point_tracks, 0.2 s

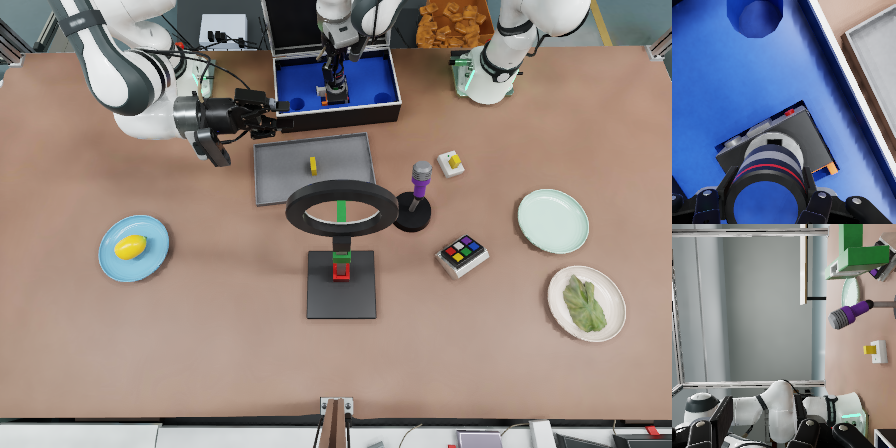R -104 -233 703, 100 -2 -1, 2 32 95, 54. L 0 -464 1027, 1 32 95, -39 87 -29, 57. Camera 943, -1 -33 -94
0: (231.6, 116.3, 0.705)
1: (284.6, 103.6, 0.668)
2: (290.0, 125.6, 0.738)
10: (335.3, 43.0, 0.914)
11: (331.0, 84.7, 1.016)
12: (340.6, 66.5, 1.039)

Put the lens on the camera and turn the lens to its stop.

0: (231.6, 116.2, 0.705)
1: (284.6, 103.5, 0.668)
2: (290.0, 125.5, 0.738)
10: (336.8, 44.4, 0.917)
11: (334.2, 81.0, 1.024)
12: (339.0, 72.3, 1.036)
